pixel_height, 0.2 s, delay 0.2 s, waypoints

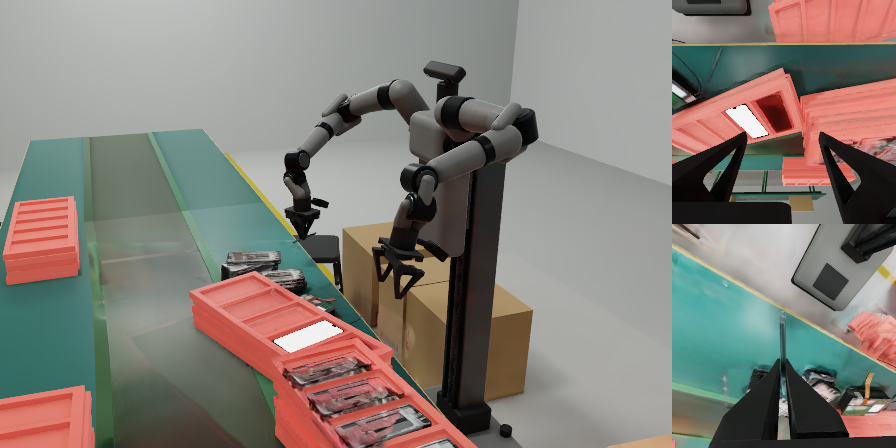R -106 760 1966, 1 100 -1, 77 -1 -63, 6. L 118 611 1286, -24 97 -9, 34 -1 -94, 89. Camera 860, 0 34 94, 100 0 0

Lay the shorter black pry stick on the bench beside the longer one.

R306238101502501501496 L391285249500500500500
